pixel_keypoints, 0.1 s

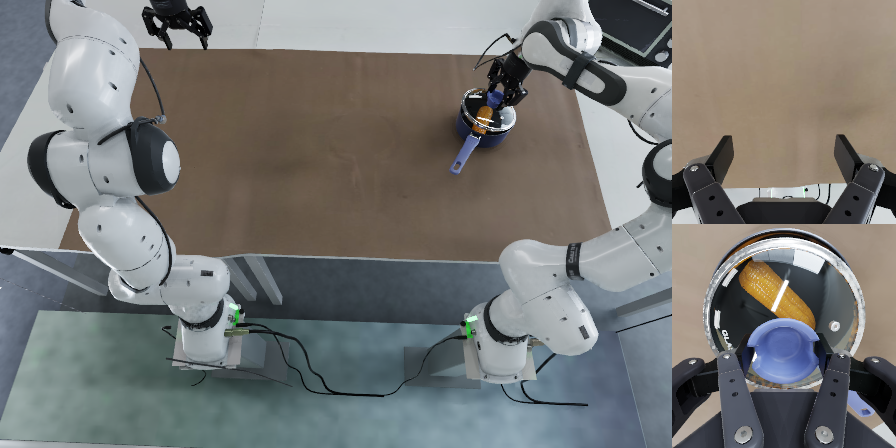R 470 -367 1202, -16 47 87, 34 85 -40, 61. L -370 -441 1015, 3 45 89, 100 3 -5, 88. Camera 1077, -1 -42 -91

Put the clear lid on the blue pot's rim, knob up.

R680267502654308494661322508 L335172500376239500332239500
